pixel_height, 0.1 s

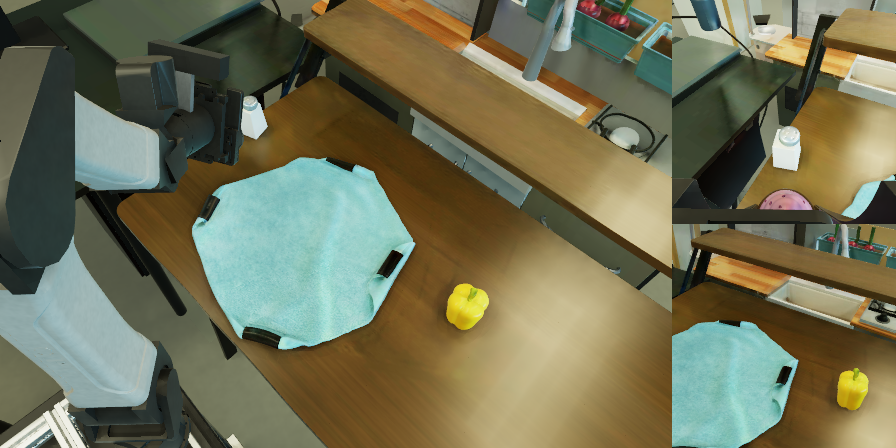R -168 546 517, 24 48 84, 96 3 -29, 47. Camera 619, 0 83 55, 100 0 0

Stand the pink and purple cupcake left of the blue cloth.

R223142052502495495455
